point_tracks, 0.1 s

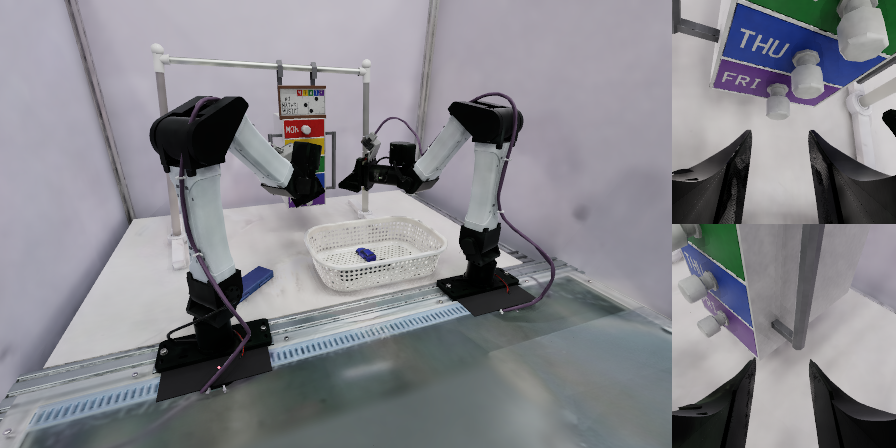R 30 -135 999, -89 -17 42, 45 -38 81, 39. L -88 -89 926, -17 -15 97, 86 -50 7, 41. Camera 456, 0 -91 -40
0: (381.4, 186.0, 0.949)
1: (341.4, 184.2, 0.975)
2: (349.3, 179.1, 1.023)
10: (309.8, 196.8, 0.809)
11: (315.0, 188.9, 0.928)
12: (297.1, 199.1, 0.924)

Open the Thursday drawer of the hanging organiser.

0: (380.2, 184.4, 0.958)
1: (340.6, 181.6, 0.983)
2: (348.7, 176.9, 1.032)
10: (313.0, 190.0, 0.812)
11: (315.7, 179.2, 0.927)
12: (298.9, 190.9, 0.924)
